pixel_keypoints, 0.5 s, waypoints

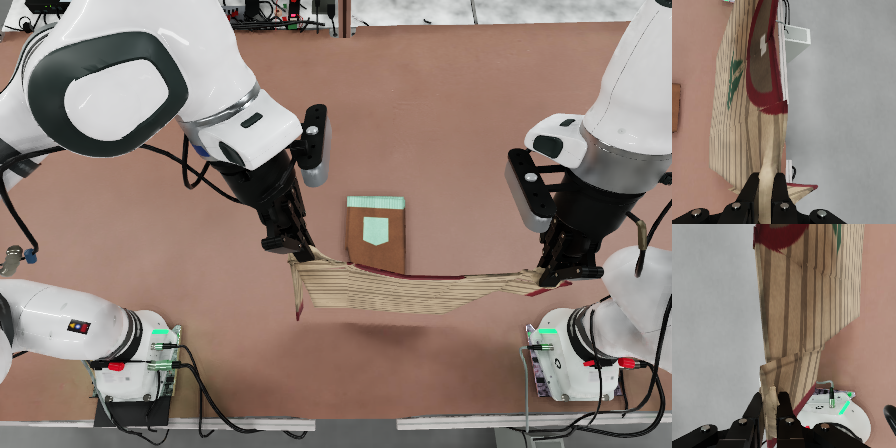R 292 70 553, -1 72 69, 4 -69 72, 12. L -43 34 542, 32 69 65, -4 69 -72, 12. Camera 1036, -2 -36 -93

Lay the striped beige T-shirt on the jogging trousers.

R690434347701559355699541342 L390481662450565607454549587
